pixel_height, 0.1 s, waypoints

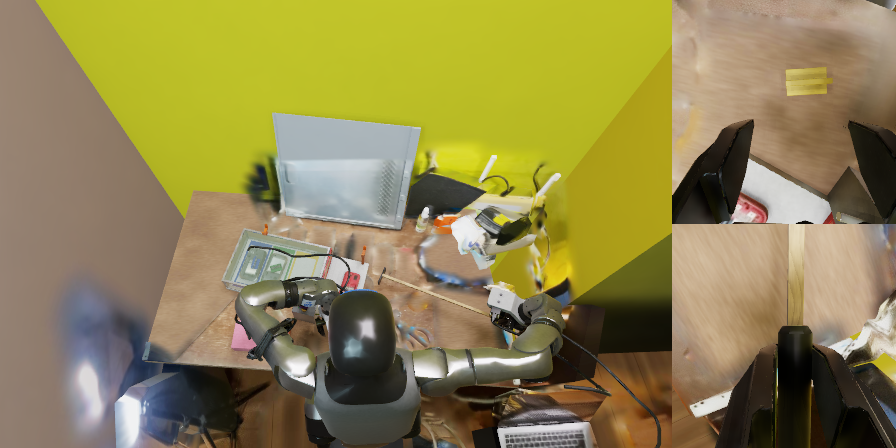R 411 1059 314, -26 96 12, 44 1 90, 18. L -27 1101 299, 9 95 -31, -96 1 -27, 60. Camera 1156, -2 87 50, 100 2 0

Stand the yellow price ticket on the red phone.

R501319097500499500482 L335334055498499500501
